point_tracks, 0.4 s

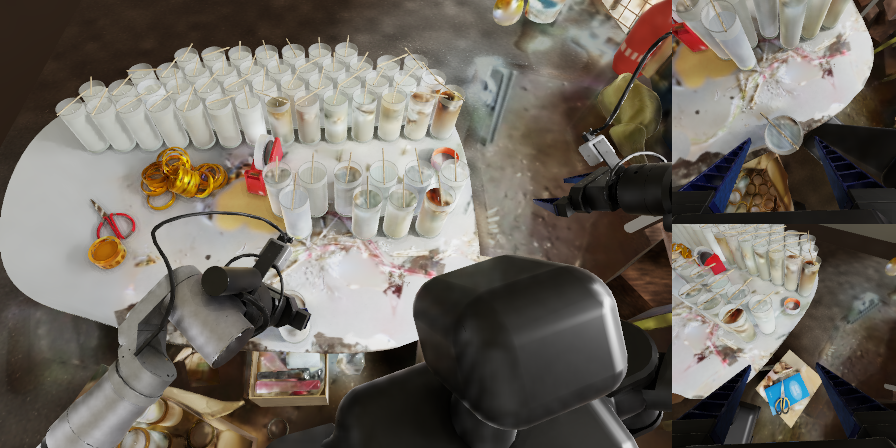R 465 -73 824, -39 -13 91, 83 -48 29, 96. L -103 146 745, 25 9 96, 89 37 -27, 94. Camera 921, -1 -52 -85
0: (611.3, 193.5, 0.714)
1: (534.4, 202.7, 0.807)
2: (570.5, 177.9, 0.840)
10: (255.0, 306.6, 0.629)
11: (308.7, 312.0, 0.730)
12: (258.5, 287.1, 0.760)

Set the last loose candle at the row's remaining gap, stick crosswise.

0: (611.3, 193.5, 0.714)
1: (534.4, 202.6, 0.807)
2: (570.5, 177.9, 0.840)
10: (259.3, 303.9, 0.629)
11: (311.4, 311.0, 0.731)
12: (260.7, 285.0, 0.760)
